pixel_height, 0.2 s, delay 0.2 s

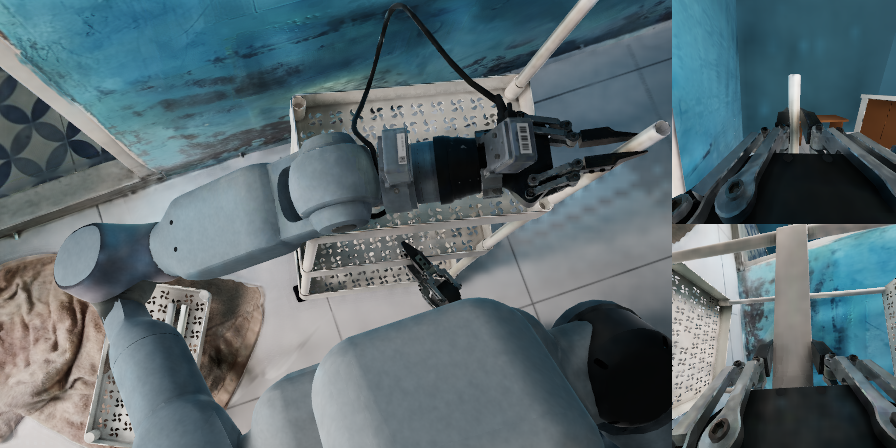R 115 1144 140, -62 16 77, -2 -98 20, 45. L 286 651 182, 98 -18 9, 8 -6 -100, 15. Camera 1458, 0 99 16, 100 0 0

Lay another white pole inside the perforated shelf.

R406252314500500500455 L609151814497502499485
